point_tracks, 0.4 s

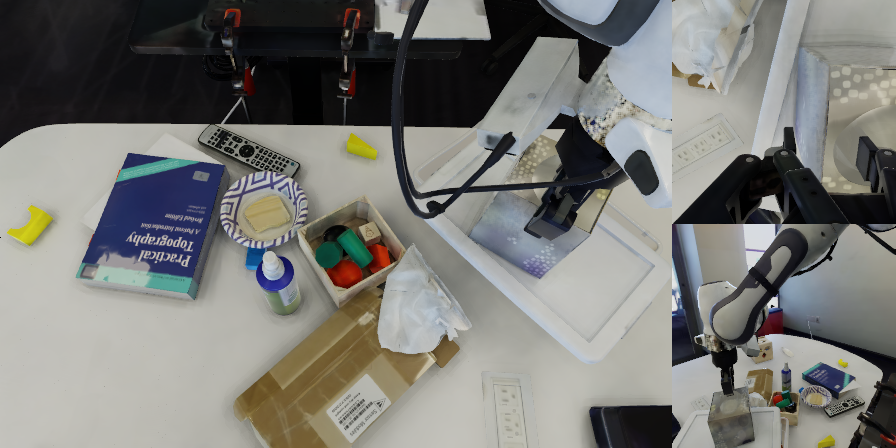R 245 -12 509, 0 45 89, 56 -74 37, 45. Camera 687, 0 -45 -89
0: (598.7, 153.7, 0.401)
1: (532.2, 234.2, 0.497)
2: (553.3, 194.3, 0.521)

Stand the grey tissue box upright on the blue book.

0: (589.0, 162.3, 0.414)
1: (526.1, 239.5, 0.509)
2: (547.1, 200.7, 0.533)
